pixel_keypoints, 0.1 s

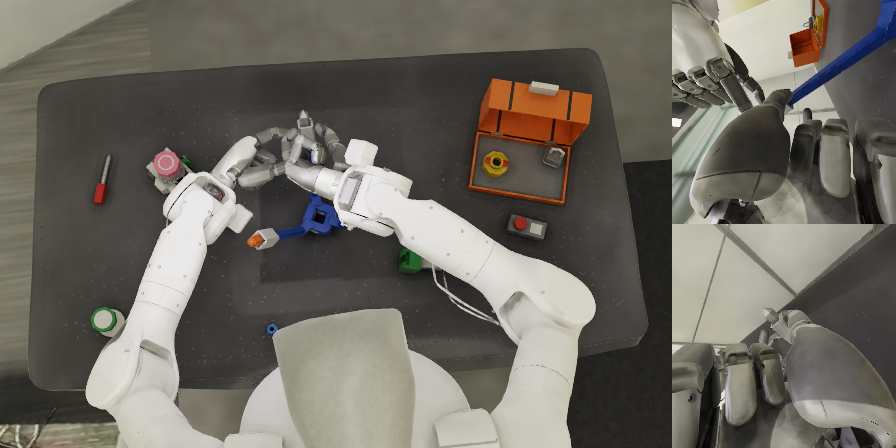R -52 -167 1408, -16 -89 43, 98 -18 0, 31, tips -49 -77 196, -45 -114 195, -23 -77 97, -4 -81 91, 15 -88 82. L -73 -133 1479, 98 -6 17, -16 -73 67, 34, tips -46 76 198, -44 119 197, -21 75 100, -1 76 94, 18 83 84. Camera 1538, 0 -24 -97

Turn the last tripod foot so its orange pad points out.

R481444501456361501486353501t500500500i500500500 L400398500462378502466410499t500500500i500499500m500500500r500500500
